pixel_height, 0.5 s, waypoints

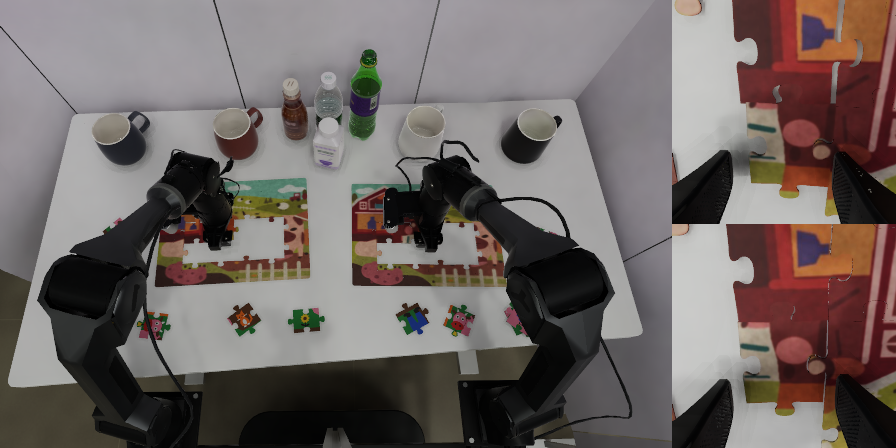R 180 829 335, -1 100 -2, 1 2 100, 55. L -225 833 338, 0 100 -4, -6 4 100, 55. Camera 848, 1 92 39, 100 -1 0

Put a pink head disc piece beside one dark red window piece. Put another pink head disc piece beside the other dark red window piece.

R421228028501500500499 L224226026501500500501
